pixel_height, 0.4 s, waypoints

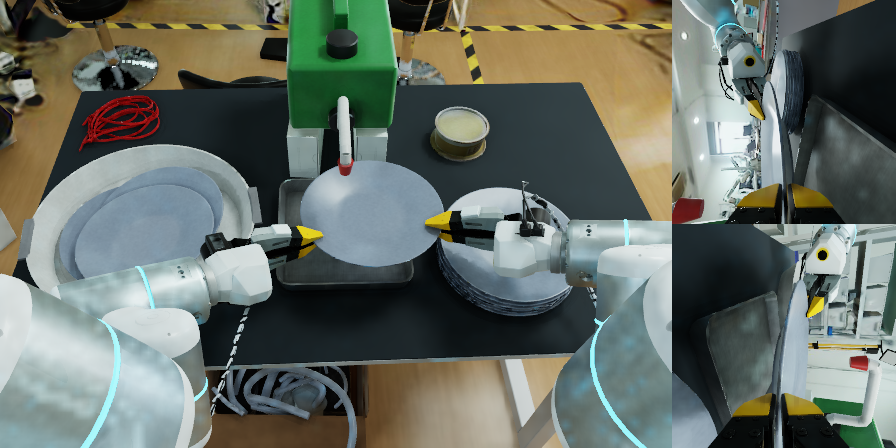R 171 738 597, -91 31 28, -29 -95 10, 4. L -25 736 567, 86 23 45, -19 97 -13, 3. Camera 845, 1 78 63, 100 -1 0

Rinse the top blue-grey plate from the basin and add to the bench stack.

R447228106501499501496 L330241108499499501497
